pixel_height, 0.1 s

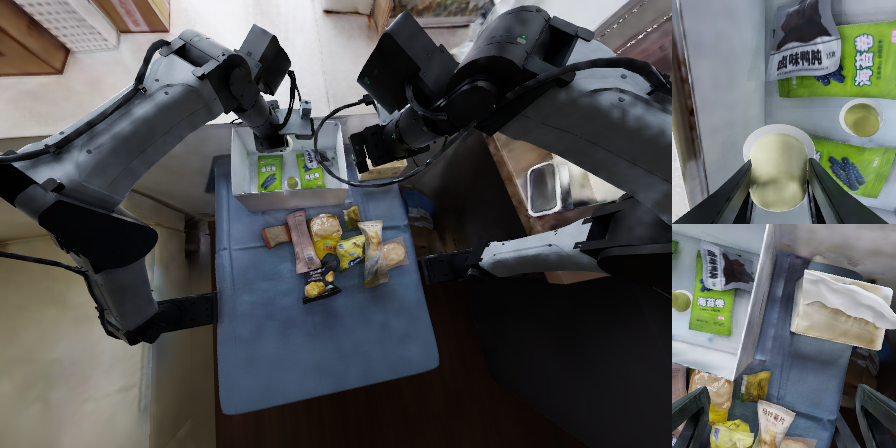R 109 356 232, -13 94 31, 93 1 36, 97. L -118 445 313, 10 96 25, 17 23 -96, 35. Camera 569, 6 98 21, 100 -6 0

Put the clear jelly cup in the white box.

R377153213500500500501 L284153068496505504498
